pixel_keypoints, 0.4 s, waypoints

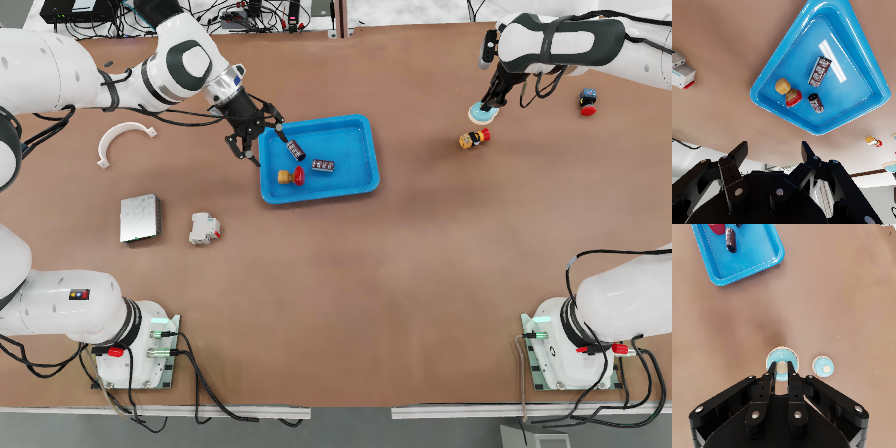R 389 -312 1036, -15 36 92, 24 -89 38, 20. L -159 -175 1005, 49 66 57, 69 -69 22, 88. Camera 1029, -6 -38 -92

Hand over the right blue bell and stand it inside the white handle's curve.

R618293489598343495599334487 L456320517494342528480392516
